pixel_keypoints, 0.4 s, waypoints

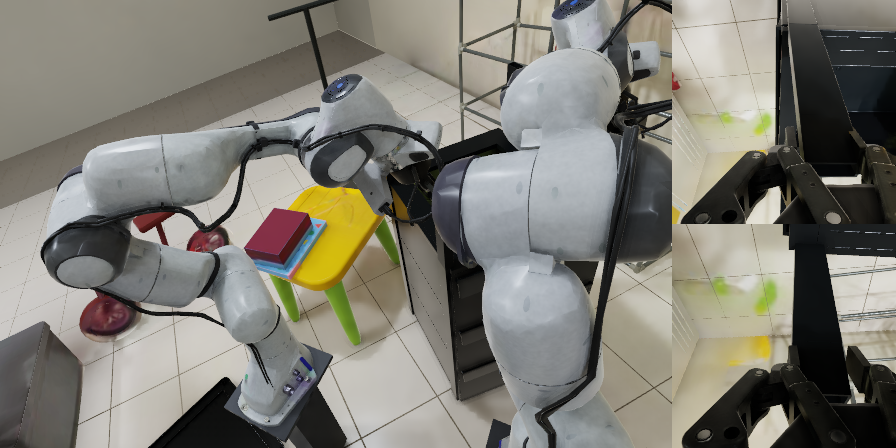R 604 -190 851, 65 48 59, -28 -57 77, 43. L 221 -50 834, 63 48 61, -28 -59 76, 44. Camera 1455, -23 -72 -65

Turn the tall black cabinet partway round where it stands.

R761281544773336575763331535 L614433437635473434643482469
